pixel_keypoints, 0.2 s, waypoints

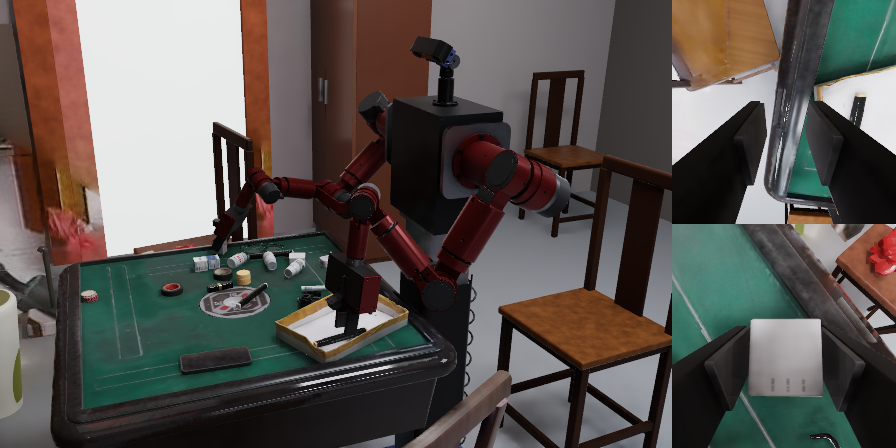R -380 64 2211, -48 77 41, 24 -33 91, 46. L 22 225 1498, -12 95 28, -50 -30 81, 30. Camera 850, 0 -94 -34

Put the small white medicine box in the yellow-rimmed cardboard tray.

R400487500382534502388525498 L517576500503643502517659498
